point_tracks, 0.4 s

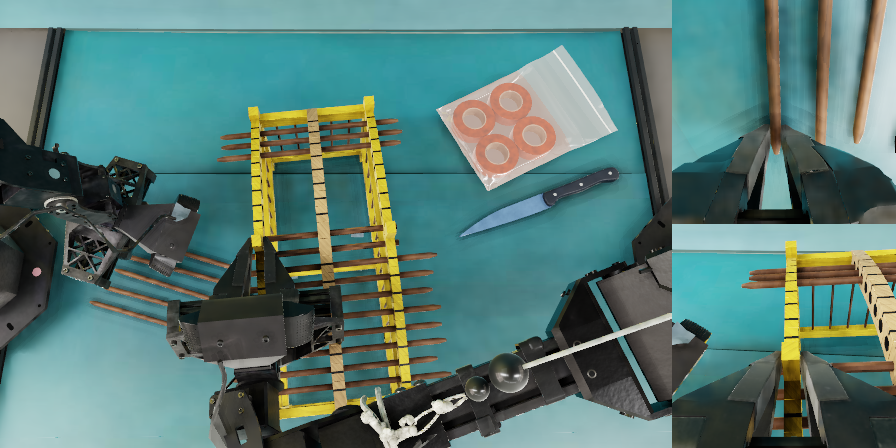R -76 23 521, -10 -81 58, 99 -8 6, 9. L -268 18 710, -1 29 96, -29 92 -28, 4. Camera 694, -1 -29 -96
0: (260.3, 366.8, 0.452)
1: (242.9, 249.1, 0.520)
2: (272.9, 246.5, 0.522)
10: (96.1, 209.1, 0.595)
11: (130.7, 246.1, 0.707)
12: (137.9, 229.3, 0.713)

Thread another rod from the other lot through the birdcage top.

0: (260.7, 366.9, 0.463)
1: (249.6, 251.9, 0.533)
2: (269.6, 250.0, 0.533)
10: (83.0, 203.7, 0.588)
11: (120.8, 240.5, 0.700)
12: (126.9, 226.5, 0.706)
